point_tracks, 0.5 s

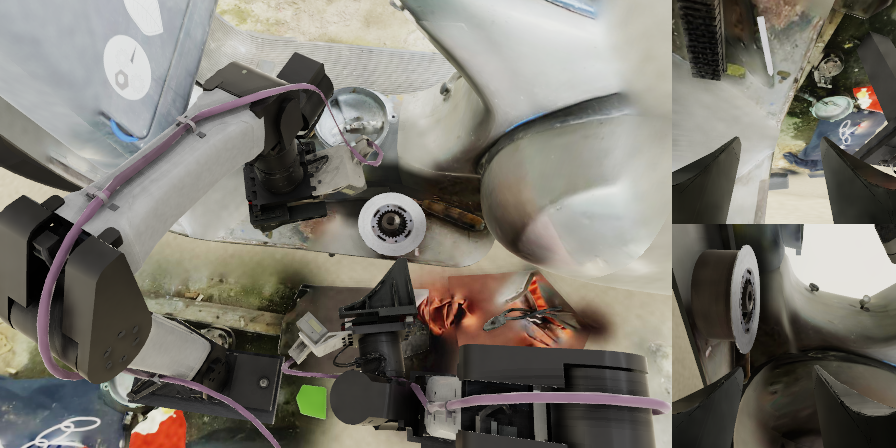R 87 72 665, -8 -89 45, -5 -45 -89, 52. L -101 -24 687, 5 38 92, 17 91 -38, 60. Camera 736, -6 -37 -93
0: (408.6, 359.6, 0.611)
1: (394.7, 282.6, 0.697)
2: (398.0, 265.0, 0.633)
10: (249.5, 168.0, 0.576)
11: (270.7, 232.5, 0.672)
12: (264.8, 184.0, 0.703)

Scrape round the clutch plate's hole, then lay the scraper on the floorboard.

done
